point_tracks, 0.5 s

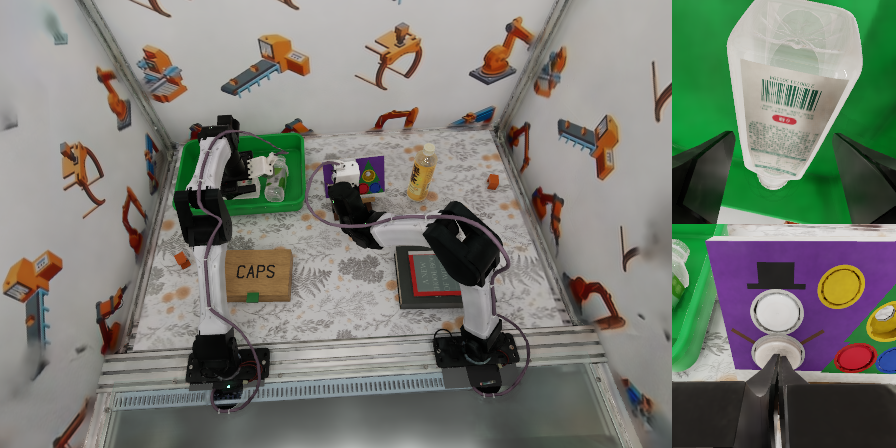R 15 -97 1043, -13 -66 74, 99 -13 6, 0. L -327 -122 1142, 0 37 93, 16 92 -36, 81. Camera 950, -2 -52 -85
0: (347.9, 217.4, 0.954)
1: (337.8, 190.4, 1.042)
2: (344.7, 189.5, 1.043)
10: (219.7, 164.8, 1.031)
11: (232.0, 199.3, 1.124)
12: (230.1, 170.7, 1.161)

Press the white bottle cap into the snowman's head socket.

0: (347.1, 215.8, 0.968)
1: (336.9, 189.8, 1.056)
2: (343.7, 188.8, 1.058)
10: (219.7, 164.9, 1.031)
11: (232.0, 199.4, 1.124)
12: (230.1, 170.7, 1.161)
